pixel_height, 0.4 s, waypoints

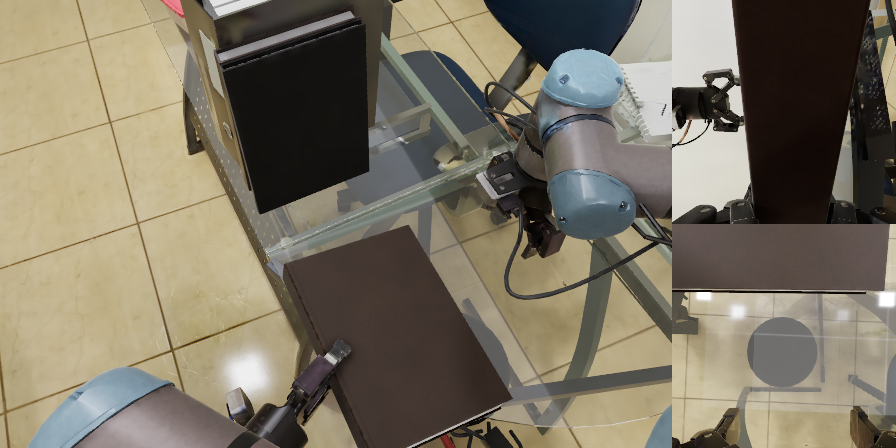R 257 762 450, 0 100 -1, -41 1 91, 87. L 0 805 271, 60 9 79, -9 99 -4, 48. Camera 871, -1 86 52, 100 1 0

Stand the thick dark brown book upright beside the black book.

R511230109500500500501 L340354077501500499460
